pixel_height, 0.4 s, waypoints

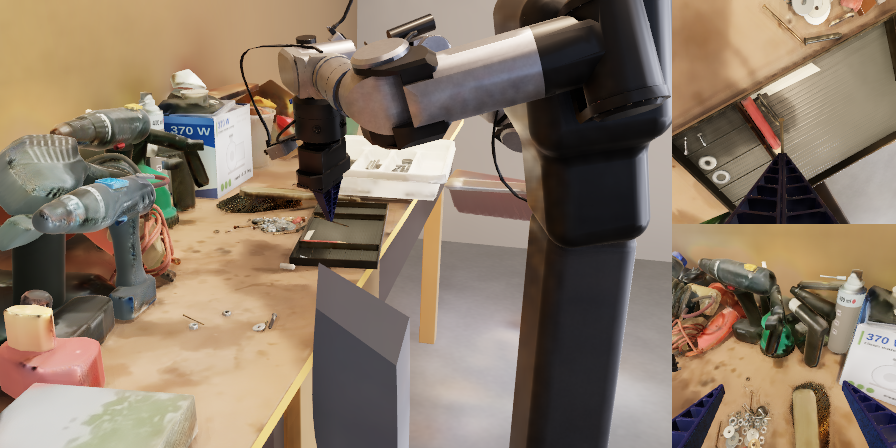R -75 230 1471, -94 28 -22, -23 -1 97, 103. L -11 398 1257, 3 98 21, 53 -19 82, 3. Camera 459, 0 31 95, 100 0 0

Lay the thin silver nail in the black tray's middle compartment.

L336214052512466495497
